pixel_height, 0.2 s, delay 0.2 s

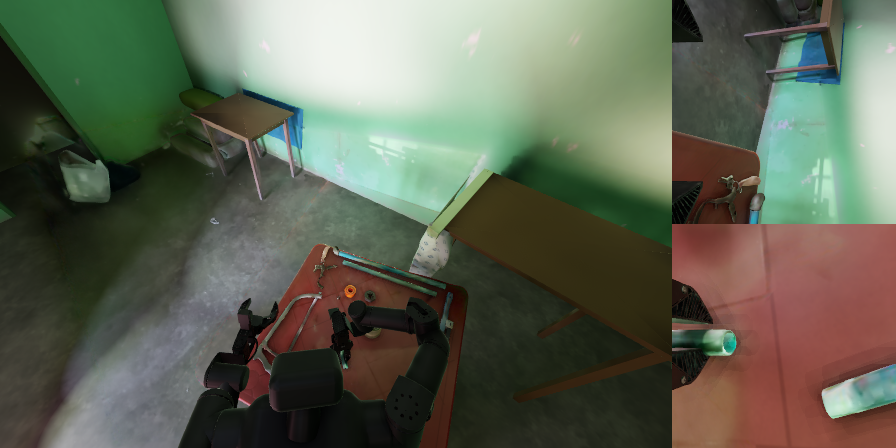R 56 1242 320, 7 96 -26, 97 -1 23, 21. L -292 1067 514, 12 27 96, 99 -1 -12, 108. Camera 1262, 1 75 67, 100 -2 0

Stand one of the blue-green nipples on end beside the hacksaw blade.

R341351066520497506479
